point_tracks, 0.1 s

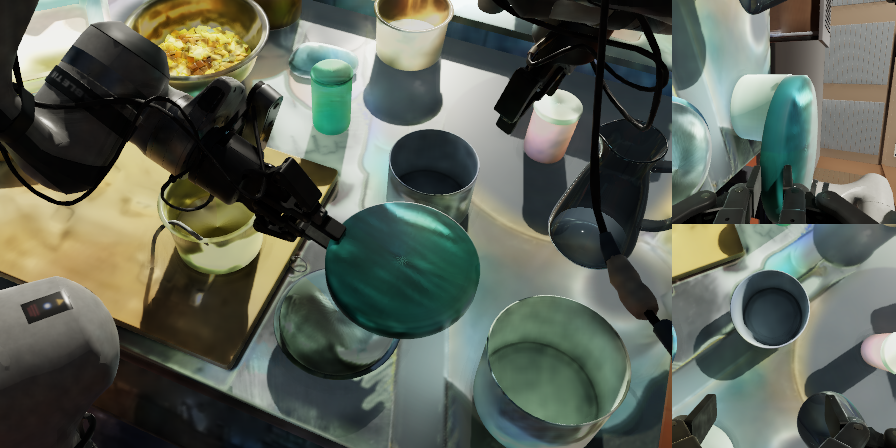R 230 -138 810, -13 50 86, 69 -57 44, 89. L -7 12 769, 83 55 -2, 30 -47 -83, 22. Camera 811, 1 -60 -80
0: (566.7, 38.0, 0.707)
1: (498.7, 133.6, 0.786)
2: (549.1, 89.1, 0.834)
10: (243.9, 177.3, 0.771)
11: (335.2, 226.1, 0.751)
12: (324.8, 242.5, 0.786)

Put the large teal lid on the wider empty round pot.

0: (566.7, 38.0, 0.707)
1: (498.7, 133.7, 0.786)
2: (549.1, 89.2, 0.834)
10: (301.9, 204.3, 0.736)
11: (394.3, 262.1, 0.728)
12: (387.3, 269.2, 0.745)
